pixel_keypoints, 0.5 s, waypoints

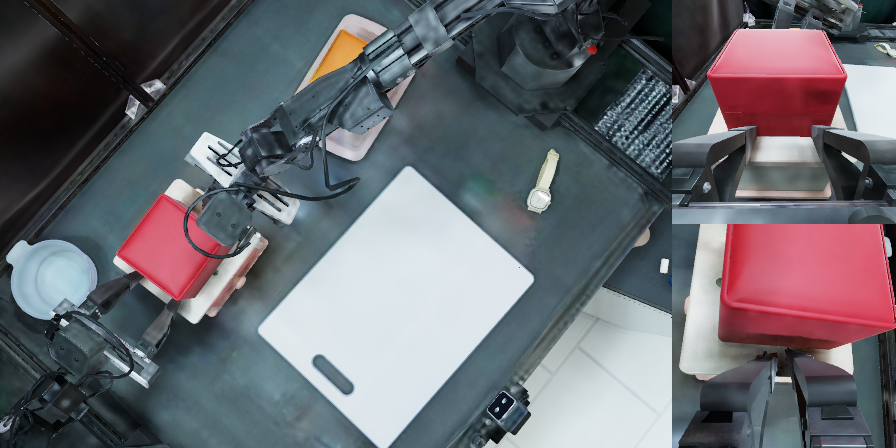R -170 -17 726, -58 43 69, -77 -58 -27, 1. L -243 87 710, 55 -71 43, 81 58 -7, 49. Camera 848, 0 -10 -100

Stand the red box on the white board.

R414428487378499487368489488 L260695497344607497307565496
